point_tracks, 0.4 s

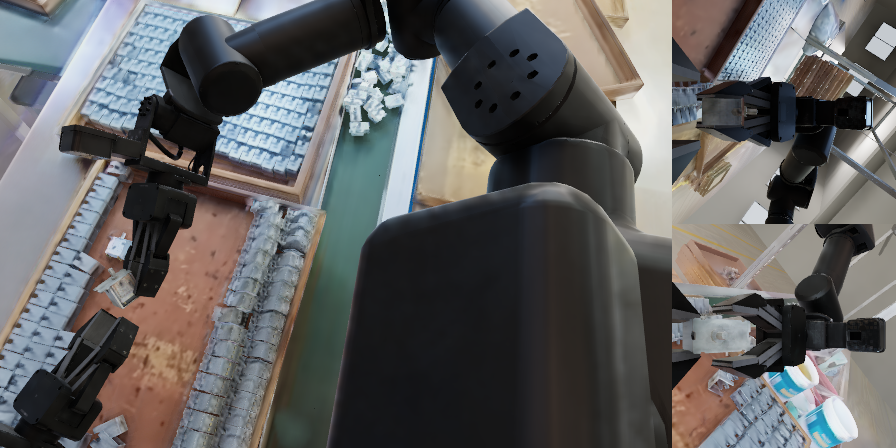R -242 73 600, -19 98 -12, -75 -6 66, 21. L -266 123 577, 43 -79 44, 75 5 -66, 45. Camera 830, 0 -42 -91
0: (163.7, 189.3, 0.615)
1: (149.7, 284.7, 0.587)
2: (133.8, 280.2, 0.614)
10: (43.9, 424.0, 0.525)
11: (126.3, 331.9, 0.556)
12: (101.9, 321.8, 0.599)

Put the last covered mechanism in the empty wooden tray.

0: (163.7, 189.5, 0.615)
1: (145.5, 283.8, 0.594)
2: (137.7, 281.5, 0.607)
10: (36.0, 429.3, 0.517)
11: (120.2, 335.9, 0.548)
12: (95.5, 325.0, 0.591)
